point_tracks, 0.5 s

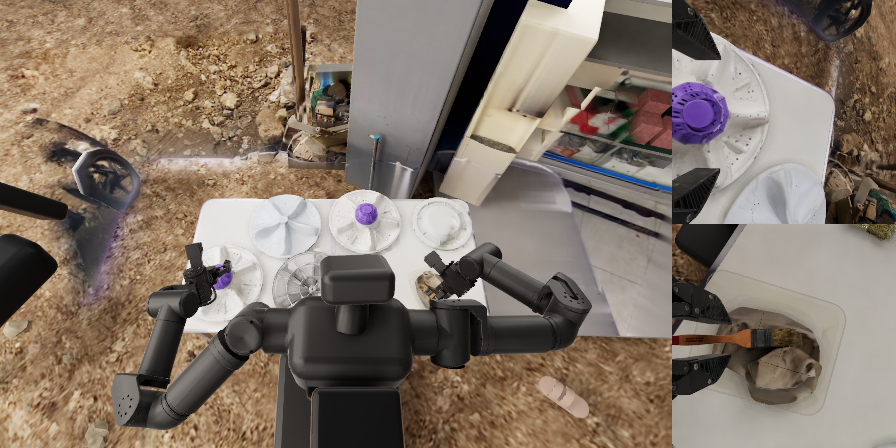R 392 275 1342, -2 47 88, 82 -50 28, 35. L -449 147 1291, -17 -19 97, 97 -19 13, 108. Camera 1383, 2 -48 -88
0: (450.0, 287.1, 1.236)
1: (435.1, 301.3, 1.334)
2: (445.9, 293.2, 1.350)
10: (205.4, 275.5, 1.175)
11: (229.5, 260.9, 1.299)
12: (193.5, 268.3, 1.283)

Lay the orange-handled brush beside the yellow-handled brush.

0: (448.4, 289.5, 1.252)
1: (433.7, 303.5, 1.350)
2: (444.3, 295.7, 1.365)
10: (205.3, 275.5, 1.175)
11: (229.4, 260.9, 1.299)
12: (193.5, 268.3, 1.283)
